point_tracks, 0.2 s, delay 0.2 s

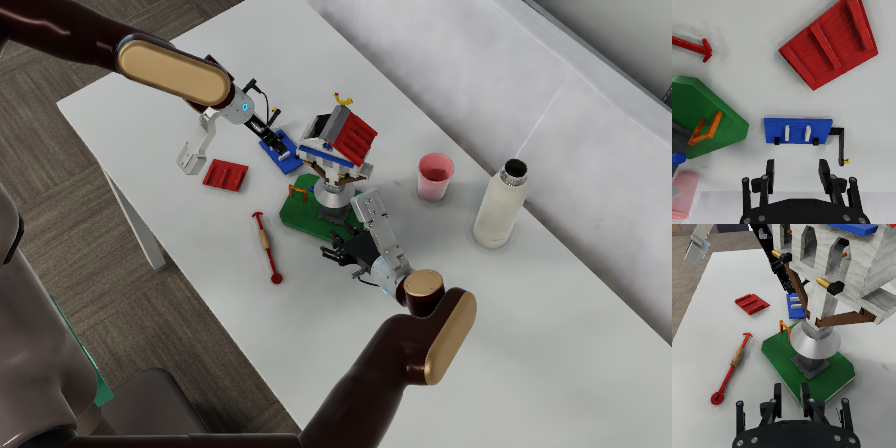R 13 17 1272, -49 -40 78, 84 -47 28, 22. L -124 -167 1395, 34 22 92, -61 -69 39, 50. Camera 1218, 0 -49 -87
0: (380.1, 264.0, 1.179)
1: (333.5, 239.6, 1.266)
2: (353.4, 228.3, 1.278)
10: (243.0, 114.4, 1.285)
11: (260.9, 125.4, 1.409)
12: (282.0, 148.8, 1.381)

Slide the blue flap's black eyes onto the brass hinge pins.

0: (380.1, 264.0, 1.179)
1: (333.3, 239.7, 1.266)
2: (353.8, 228.1, 1.278)
10: (244.0, 118.5, 1.301)
11: (262.1, 129.0, 1.424)
12: (282.8, 153.0, 1.396)
